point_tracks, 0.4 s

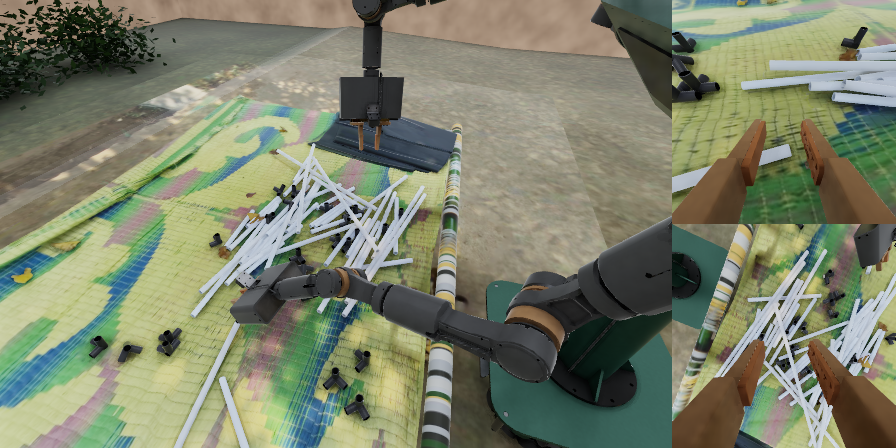R 80 -191 797, 0 94 34, -99 4 -10, 30. L -219 167 762, -73 22 64, 45 -55 70, 24. Camera 668, 0 -77 -64
0: (370.8, 90.8, 0.756)
1: (379.4, 144.4, 0.800)
2: (358.9, 144.7, 0.795)
10: (272.4, 291.8, 0.685)
11: (246.6, 289.9, 0.777)
12: (234.1, 303.6, 0.746)

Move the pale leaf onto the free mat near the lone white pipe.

0: (370.8, 90.7, 0.756)
1: (379.3, 144.3, 0.800)
2: (358.8, 144.6, 0.795)
10: (280.8, 272.5, 0.709)
11: (255.5, 274.8, 0.802)
12: (244.6, 287.6, 0.772)
